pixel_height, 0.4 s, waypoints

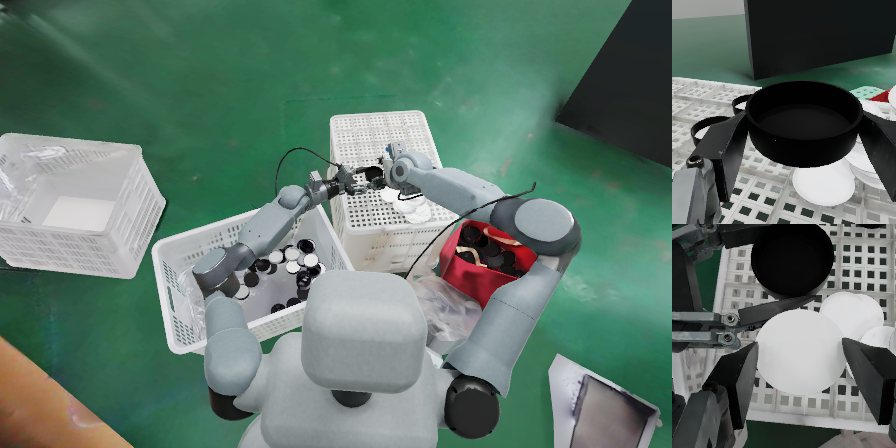R 173 992 794, -12 86 50, 97 -1 24, 53. L 155 1024 866, 90 7 44, 44 0 -90, 62. Camera 1496, 2 84 54, 100 -2 0

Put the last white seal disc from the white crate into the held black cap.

R381181507501501500493 L374175473500500500489
